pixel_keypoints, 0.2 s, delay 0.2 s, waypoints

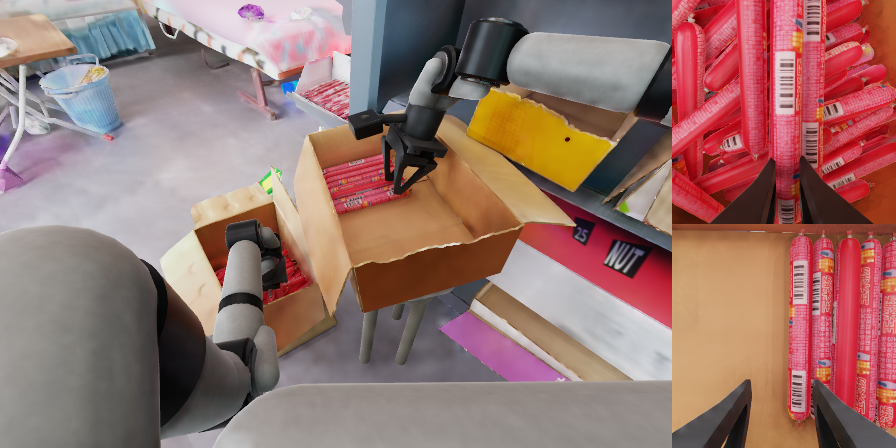R 101 -72 567, -25 77 58, -24 -64 73, 39. L -161 152 815, 2 52 85, 98 -17 8, 13. Base. Camera 864, 0 -69 -72

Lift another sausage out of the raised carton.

R587336500566452496553423503 L425562501439591499431594501 B500500499
